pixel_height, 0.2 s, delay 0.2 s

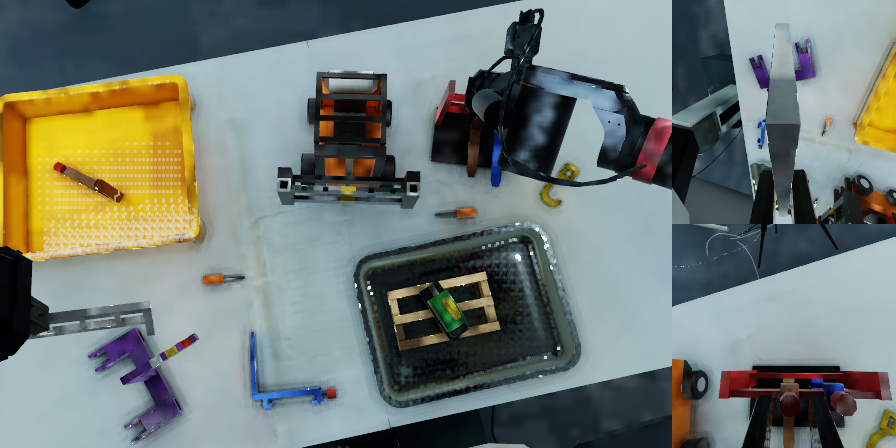R 253 814 382, 8 84 54, 99 0 -14, 27. L -352 667 28, 23 94 -24, -22 29 93, 10. Camera 992, 0 98 21, 100 0 0

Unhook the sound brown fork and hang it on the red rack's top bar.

R512088198501500500501 L035318325500500500490
